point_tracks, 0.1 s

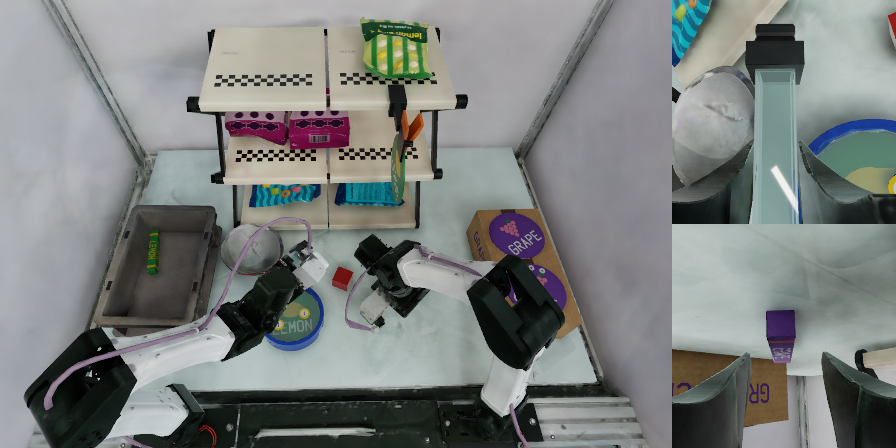R 190 133 984, 28 28 92, -69 -61 39, 53. L -116 111 918, 23 -44 87, 70 69 16, 28. Camera 925, 1 -56 -83
0: (409.2, 270.2, 0.874)
1: (426.7, 289.3, 0.970)
2: (403.3, 269.3, 0.999)
10: (264.0, 306.4, 0.814)
11: (292.1, 280.7, 0.922)
12: (276.5, 266.4, 0.914)

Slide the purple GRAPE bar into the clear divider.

0: (409.9, 273.0, 0.893)
1: (428.2, 291.8, 0.987)
2: (404.9, 272.1, 1.017)
10: (264.1, 306.4, 0.814)
11: (287.5, 276.6, 0.920)
12: (281.1, 270.7, 0.917)
